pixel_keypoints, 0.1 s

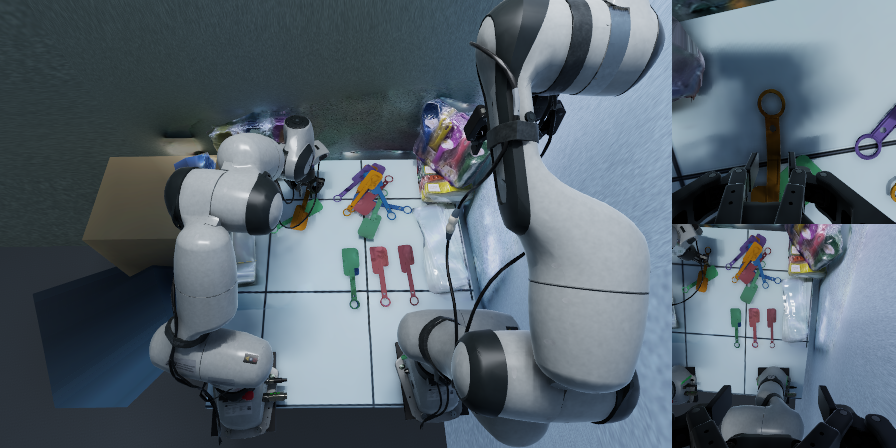R 299 -135 719, 1 48 88, 100 -7 3, 90. L -105 -107 1380, 1 50 87, 98 15 -9, 36. Camera 1183, -1 -48 -88

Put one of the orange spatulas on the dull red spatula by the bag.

R688317500632394500690388500 L469424508477456508465452508
